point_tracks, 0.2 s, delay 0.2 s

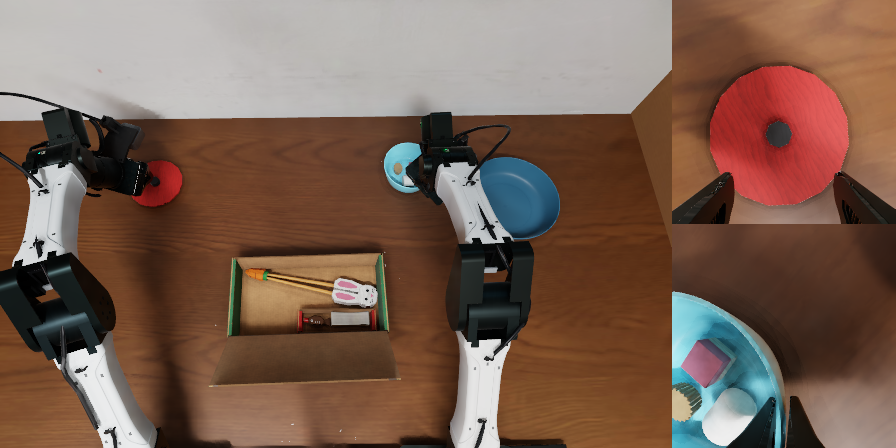R 205 -93 975, 10 3 99, 66 75 -8, 6. L -416 -103 926, 14 -7 99, 96 27 -12, 49. Camera 896, 1 -41 -91
0: (435.2, 174.7, 0.856)
1: (424.5, 177.7, 0.976)
2: (432.4, 186.4, 0.974)
10: (99.8, 172.4, 0.807)
11: (153.1, 179.2, 0.921)
12: (123.5, 170.7, 0.930)

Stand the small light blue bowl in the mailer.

0: (437.8, 167.9, 0.834)
1: (426.9, 172.5, 0.954)
2: (434.1, 180.4, 0.952)
10: (99.7, 172.3, 0.807)
11: (153.2, 179.2, 0.921)
12: (123.4, 170.6, 0.930)
